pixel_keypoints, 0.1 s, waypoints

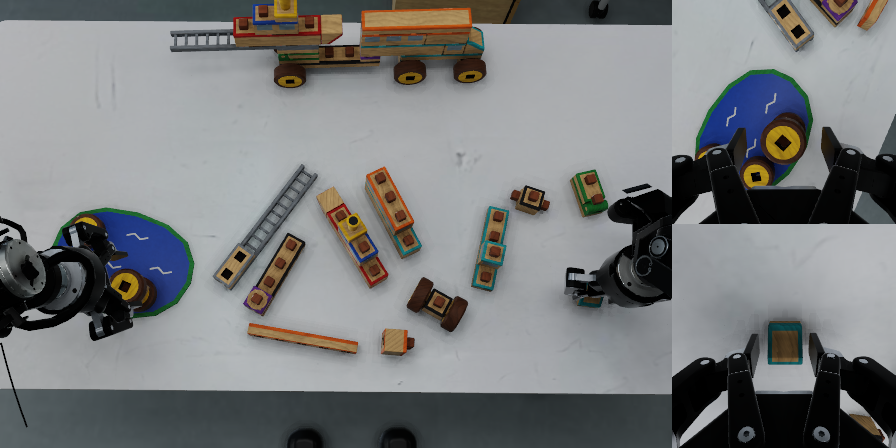R 378 103 985, 0 26 96, -99 -13 4, 49. L -276 75 886, 19 9 98, 31 94 -14, 66. Camera 1005, 0 -26 -97

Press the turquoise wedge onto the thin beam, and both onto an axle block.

R789585506764609506746606505 L241585500302633500283537500
